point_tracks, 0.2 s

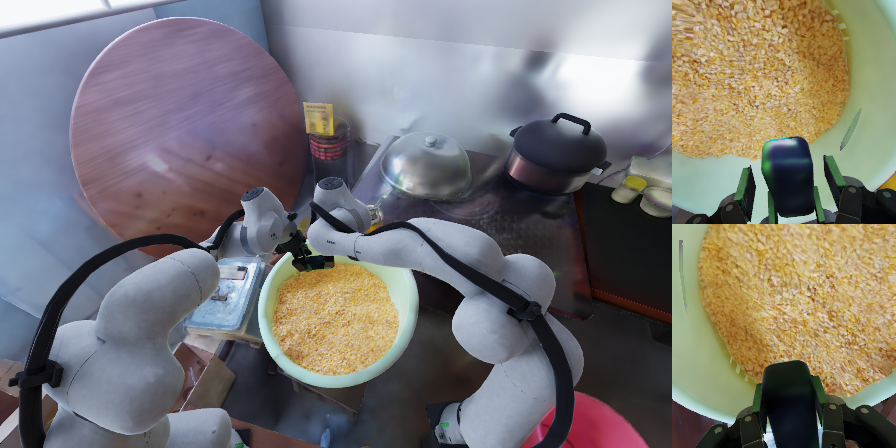R -31 129 987, -5 70 72, 8 72 -69, 45. L -95 132 980, 37 62 69, -9 -72 69, 67. Camera 1517, -3 -69 -73
0: (328.2, 238.3, 0.901)
1: (326.6, 253.4, 1.009)
2: (327.7, 268.3, 0.964)
10: (292.5, 241.9, 0.897)
11: (308.5, 251.8, 1.010)
12: (309.1, 272.0, 0.950)

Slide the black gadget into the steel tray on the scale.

0: (328.2, 238.3, 0.900)
1: (326.9, 257.9, 0.995)
2: (327.3, 263.5, 0.978)
10: (292.5, 242.5, 0.897)
11: (308.6, 256.6, 0.997)
12: (309.0, 267.6, 0.964)
